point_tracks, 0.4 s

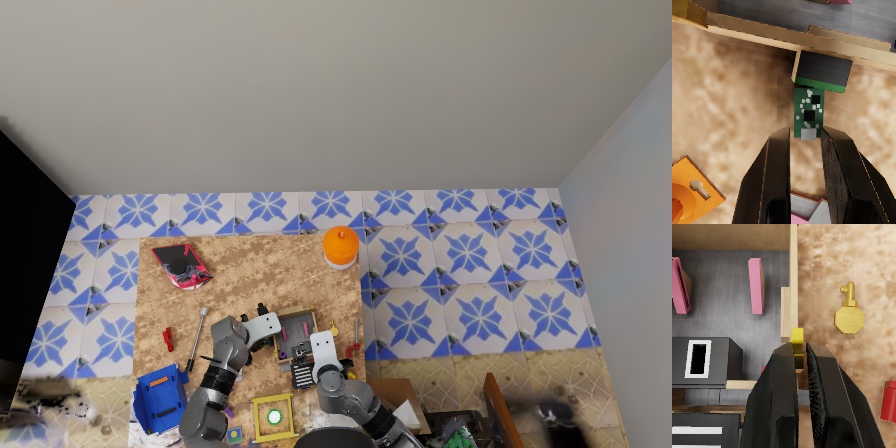R -36 283 1071, -17 -31 93, 97 -19 11, 5. L -183 287 1105, 22 37 90, 41 80 -43, 13. Camera 1146, 2 -44 -90
0: (328.6, 378.4, 0.959)
1: (315.3, 347.3, 1.070)
2: (325.8, 344.9, 1.073)
10: (238.8, 336.5, 0.997)
11: (261.9, 350.2, 1.098)
12: (257.3, 337.6, 1.112)

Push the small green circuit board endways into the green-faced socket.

0: (328.5, 378.4, 0.959)
1: (316.2, 347.1, 1.070)
2: (324.7, 345.2, 1.072)
10: (240.1, 336.2, 0.995)
11: (261.9, 347.8, 1.099)
12: (259.0, 340.2, 1.107)
